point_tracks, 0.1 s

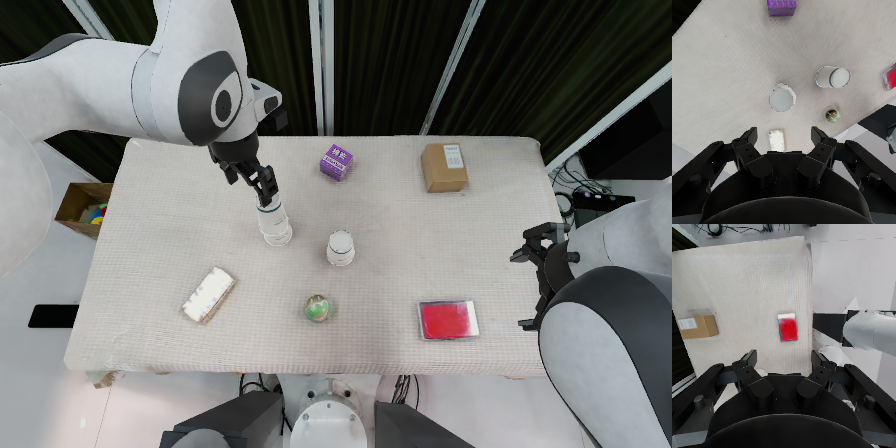R 268 95 452, -1 36 93, -8 93 -36, 85. L -166 -64 600, -4 56 83, 79 52 -32, 82. Camera 759, 2 -39 -92
0: (584.8, 272.0, 0.340)
1: (517.5, 255.1, 0.471)
2: (527.6, 328.6, 0.433)
10: (234.5, 141.5, 0.501)
11: (268.4, 203.7, 0.584)
12: (230.6, 177.7, 0.616)

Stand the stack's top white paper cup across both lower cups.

10: (243.5, 136.6, 0.521)
11: (274.3, 195.9, 0.605)
12: (238.3, 176.2, 0.631)
